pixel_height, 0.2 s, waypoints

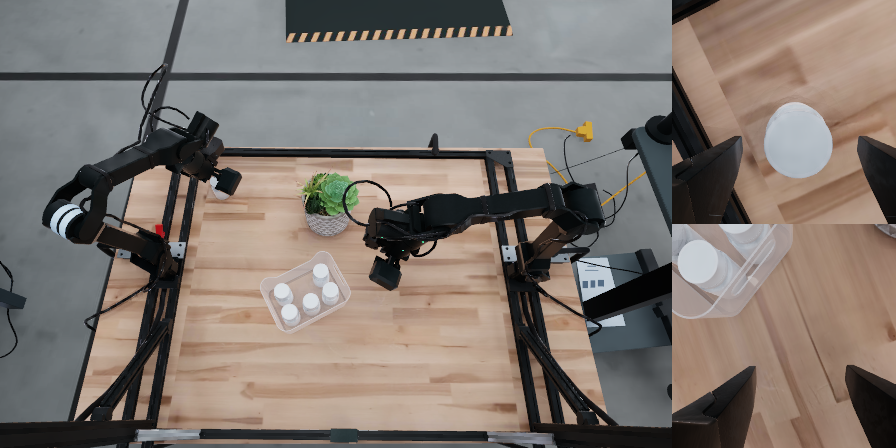R 112 908 330, -36 93 -2, 36 16 92, 47. L -317 964 576, 11 97 24, 90 0 -43, 62. Camera 1046, 1 91 42, 100 -1 0

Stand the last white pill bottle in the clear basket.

R381259138500499500499 L216181077499501500501
